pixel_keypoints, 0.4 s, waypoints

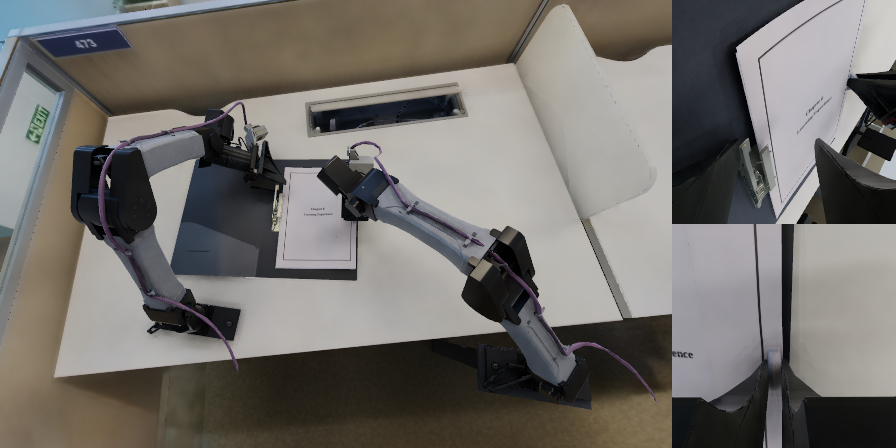R 50 -29 746, 1 -8 100, 100 2 -1, 9. L -163 -116 774, 84 17 51, 54 -21 -82, 55. Camera 715, -7 -33 -94

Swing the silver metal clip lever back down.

R520489504514485504521485504 L399421500449431495438446504
